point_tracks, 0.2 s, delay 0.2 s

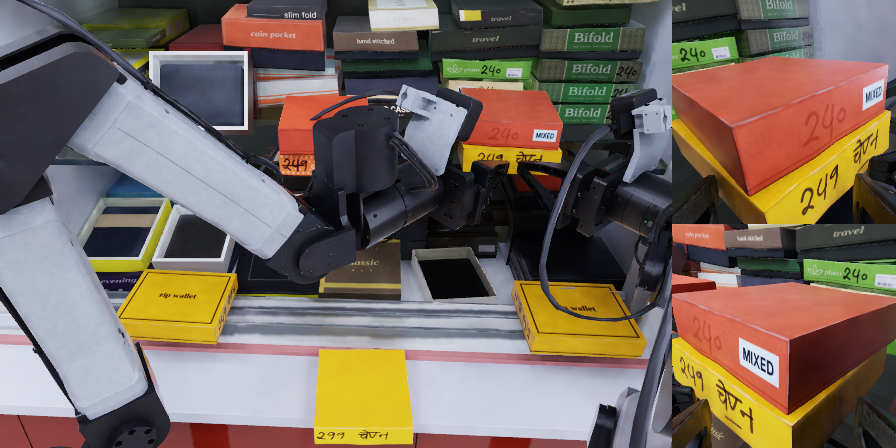R 239 -71 585, -59 -47 65, 80 -36 47, 72. L 156 -75 592, 75 -39 54, 66 46 -60, 66. Camera 504, 0 -85 -53
0: (656.8, 209.1, 0.507)
1: (524.1, 173.3, 0.563)
2: (574.5, 148.1, 0.607)
10: (401.2, 195.9, 0.528)
11: (506.3, 172.9, 0.567)
12: (443.6, 143.8, 0.618)

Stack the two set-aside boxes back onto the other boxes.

0: (649.5, 203.6, 0.507)
1: (515.5, 171.7, 0.557)
2: (561.3, 145.2, 0.604)
10: (411.4, 192.8, 0.522)
11: (521.7, 173.0, 0.554)
12: (460.4, 141.8, 0.608)
